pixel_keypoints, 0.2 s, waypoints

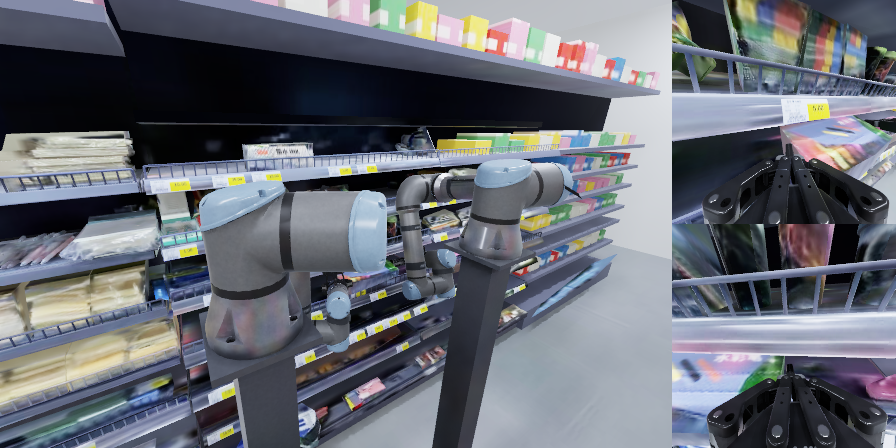R 279 186 1367, -56 16 81, 80 -14 58, 0. L 3 242 1184, -2 -6 100, 99 -16 1, 0. Camera 732, 0 -95 -31

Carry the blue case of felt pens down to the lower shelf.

R574555502554557501557556501 L501596505504582504497584504
